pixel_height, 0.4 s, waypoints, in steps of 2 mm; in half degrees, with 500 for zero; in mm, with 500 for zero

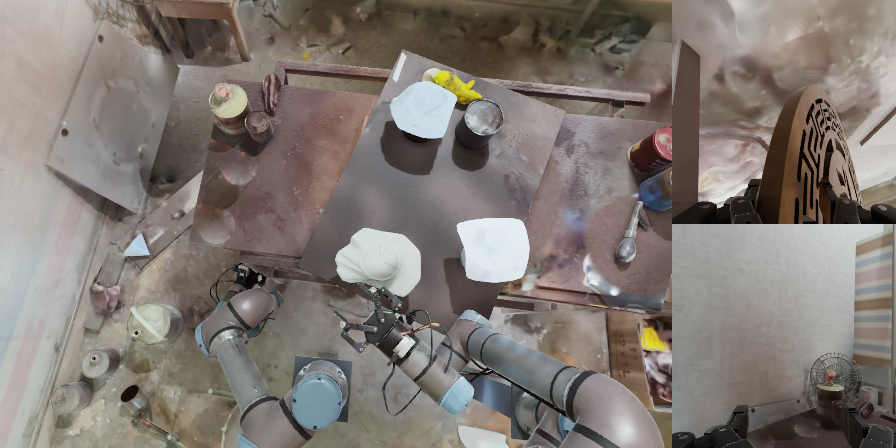R 26 975 61, -74 7 67, 67 0 74, 76. L -336 1890 270, 32 59 74, -79 -27 56, 50. Camera 2103, 0 97 23, 100 0 0

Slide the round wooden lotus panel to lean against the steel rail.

R348298564500500500499 L259262108501500501501
